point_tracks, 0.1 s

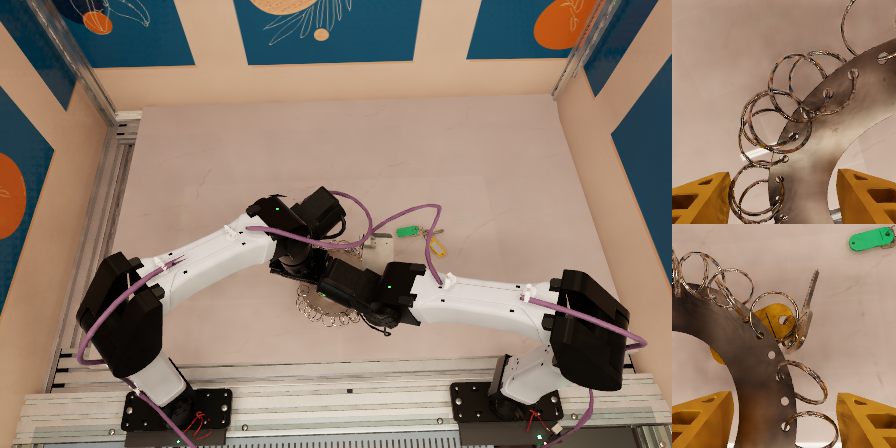R 64 107 916, -2 -11 99, 100 3 2, 50. L -59 91 931, 9 36 93, 95 23 -18, 49. Camera 970, -2 -50 -87
0: (376.4, 297.0, 0.797)
1: (351.4, 280.0, 0.915)
2: (388.3, 280.9, 0.917)
10: (294.7, 252.6, 0.819)
11: (322.3, 276.0, 0.925)
12: (288.5, 266.9, 0.937)

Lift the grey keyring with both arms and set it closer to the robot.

0: (375.7, 304.5, 0.827)
1: (362.0, 287.4, 0.945)
2: (376.5, 287.9, 0.946)
10: (296.5, 261.8, 0.849)
11: (312.8, 280.7, 0.958)
12: (300.7, 277.4, 0.963)
